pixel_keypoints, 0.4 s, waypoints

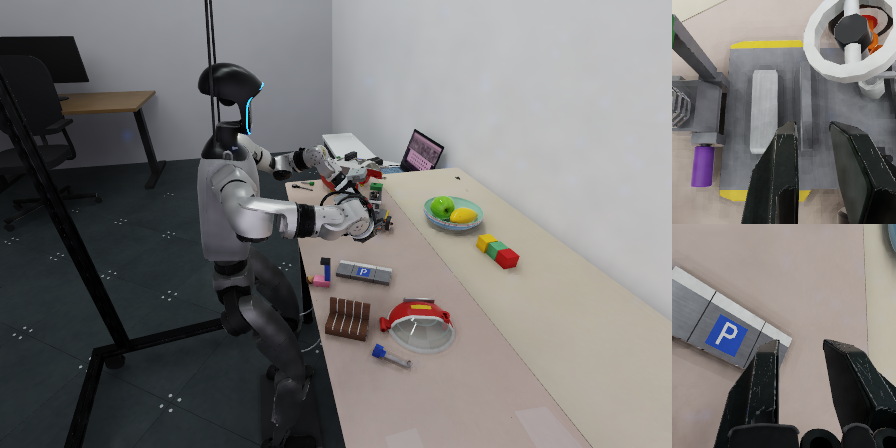R 77 27 806, 29 28 92, 85 -51 -11, 22. L 87 -64 1111, 68 70 23, -28 53 -80, 18. Camera 587, 0 -85 -53

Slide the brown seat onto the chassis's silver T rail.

R511502494519553467529536486 L501431500525476496527466503
